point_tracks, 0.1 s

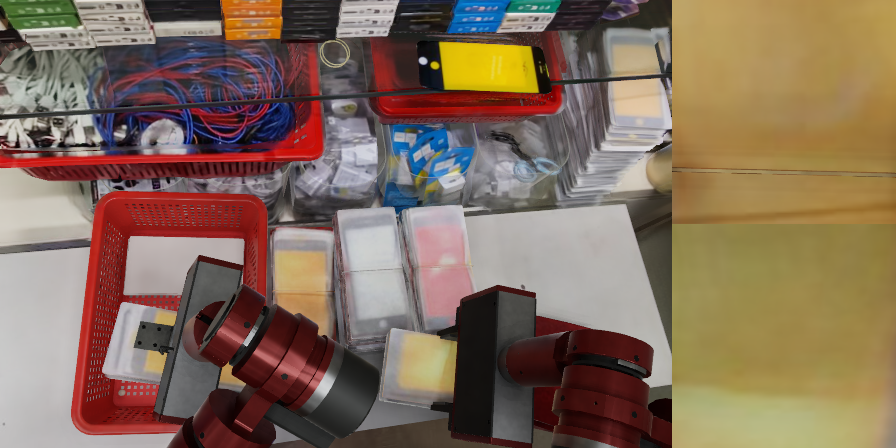R 135 176 671, -25 29 92, -14 93 -33, 74. L -172 141 636, -36 26 90, 15 -93 33, 73. Camera 781, 12 -31 -94
0: (500.9, 365.8, 0.560)
1: (451.8, 332.2, 0.686)
2: (445.9, 412.3, 0.655)
10: (199.8, 340.7, 0.528)
11: (193.9, 308.1, 0.651)
12: (174.4, 390.3, 0.620)

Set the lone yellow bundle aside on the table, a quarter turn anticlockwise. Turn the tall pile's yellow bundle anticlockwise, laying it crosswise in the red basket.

0: (493.5, 372.1, 0.565)
1: (443.3, 354.8, 0.684)
2: (442.8, 400.6, 0.667)
10: (187.7, 342.8, 0.529)
11: (177.7, 329.0, 0.644)
12: (170.2, 375.4, 0.628)
